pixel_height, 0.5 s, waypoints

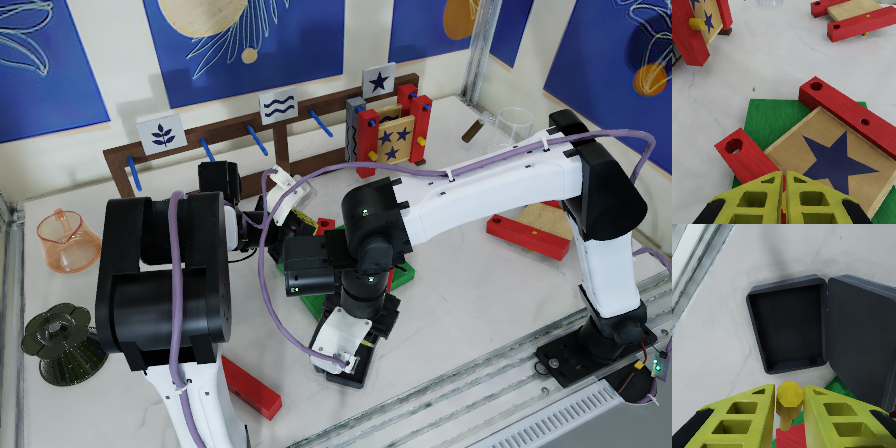R 35 610 385, -2 100 8, -90 -5 44, 14. L -38 574 570, 75 45 49, 55 0 -83, 0. Camera 693, 0 70 71, 100 0 0

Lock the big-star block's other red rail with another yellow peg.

R368281151469523536494 L312228119500500500500
